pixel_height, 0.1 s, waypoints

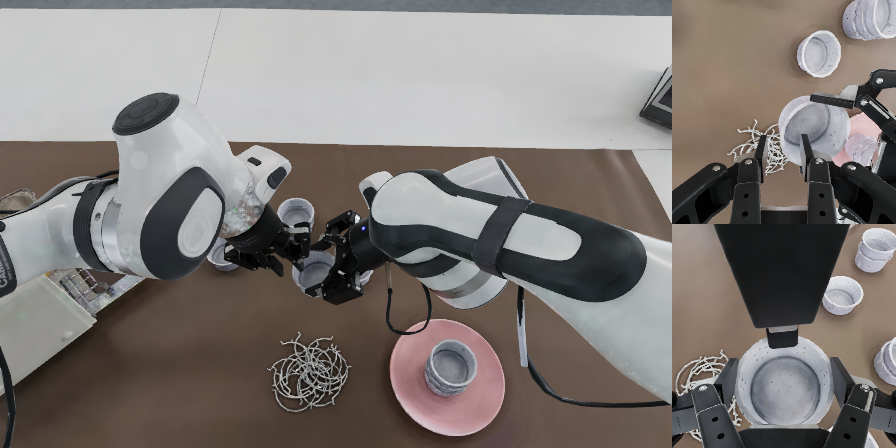R -29 627 335, -71 70 1, 2 1 100, 76. L -65 607 332, 33 94 3, 94 -33 7, 32. Camera 792, 1 83 56, 100 -2 0

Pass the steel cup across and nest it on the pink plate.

R324277163500500500460 L283243231499501500499
